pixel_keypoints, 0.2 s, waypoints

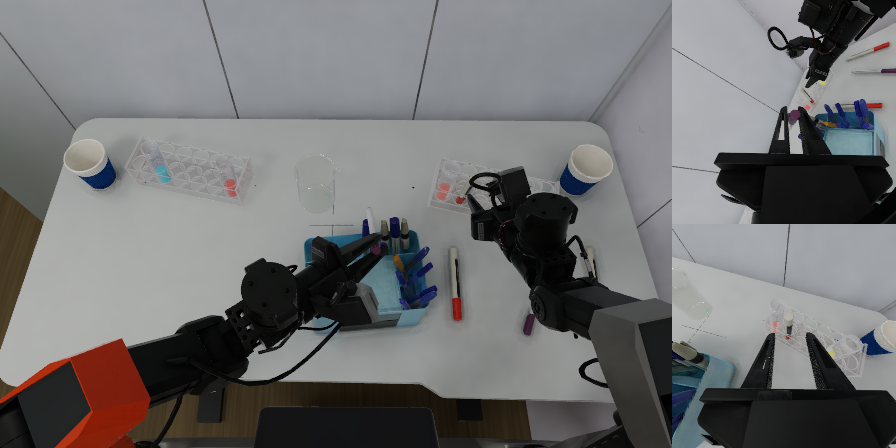R 248 -43 810, -19 -60 78, 96 -28 2, 38. L 53 28 651, 80 -52 31, 39 83 40, 13. Camera 853, -1 -45 -89

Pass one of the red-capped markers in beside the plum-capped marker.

R682528500630469500665453500 L464600477538529484531511495
